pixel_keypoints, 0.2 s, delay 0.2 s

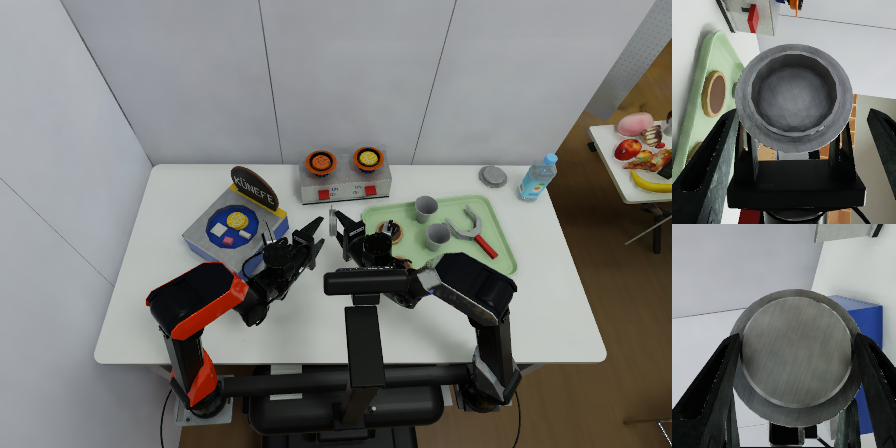R 2 2 965, -54 -62 57, 0 68 74, 65. L -34 20 943, 52 -63 57, 1 -67 -74, 77. Camera 955, 1 -53 -85

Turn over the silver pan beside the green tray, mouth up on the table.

R530550500501488509501514492 L460557515488487517489524510
